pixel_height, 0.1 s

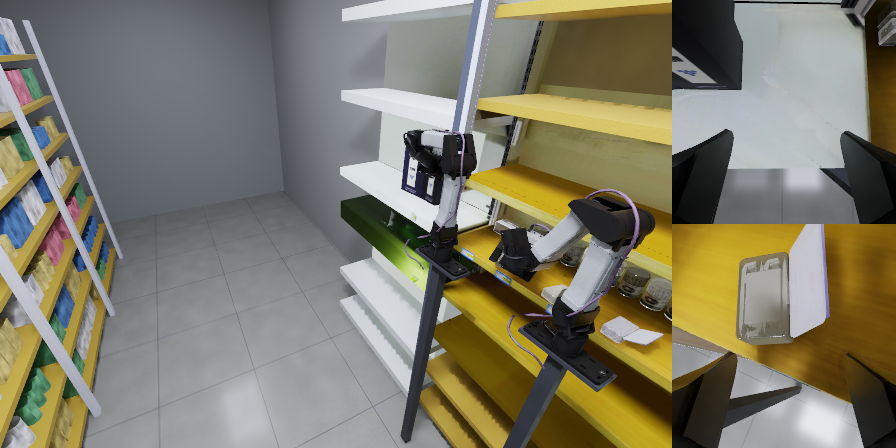R 625 677 913, 50 44 75, 74 23 -63, 87. L 451 499 1314, 75 55 36, 45 -4 -89, 87. Camera 719, 0 49 87, 100 0 0

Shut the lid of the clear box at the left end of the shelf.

R512262043495501504500
